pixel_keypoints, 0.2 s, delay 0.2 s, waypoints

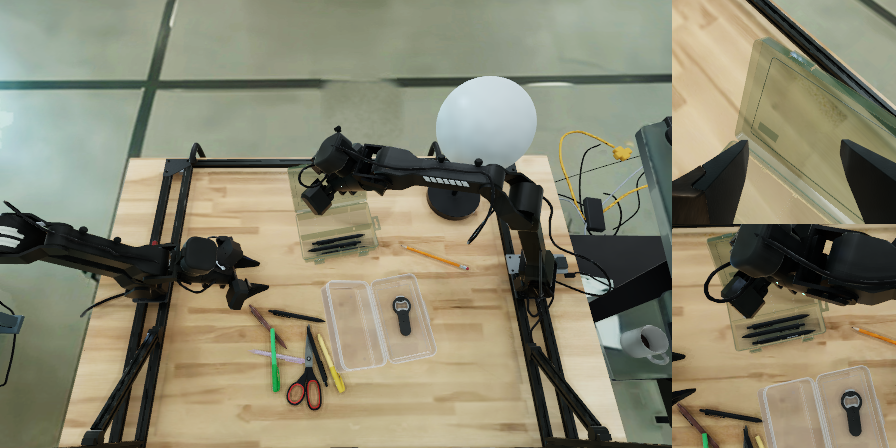R -30 -104 974, -51 -6 86, 65 -68 33, 49. L -189 126 1003, 81 14 57, -39 -59 71, 80. Camera 1005, 0 -43 -90

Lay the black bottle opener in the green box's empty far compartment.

R517437501482456501497428499 L375571500
